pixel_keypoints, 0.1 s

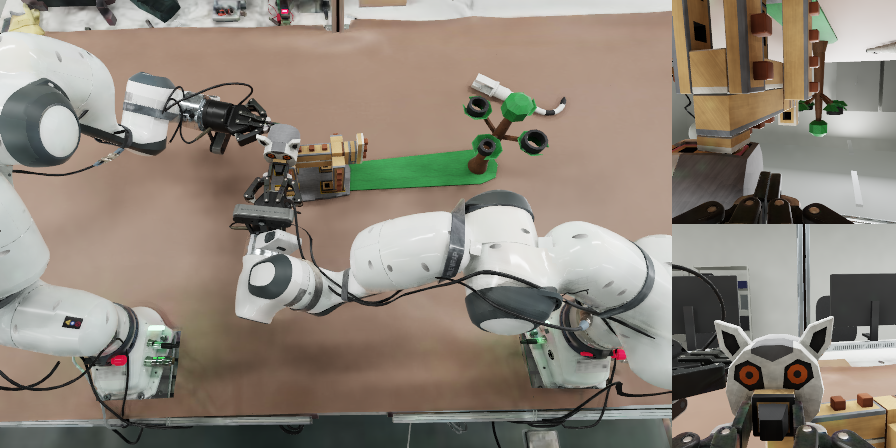R -133 -128 939, 10 -93 37, 100 9 -4, 30. L -147 -238 972, 98 20 -8, 21 -92 34, 1. Camera 1032, -1 -35 -94

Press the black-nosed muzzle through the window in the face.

R436489500440419499449419501 L394342500440352501439358503
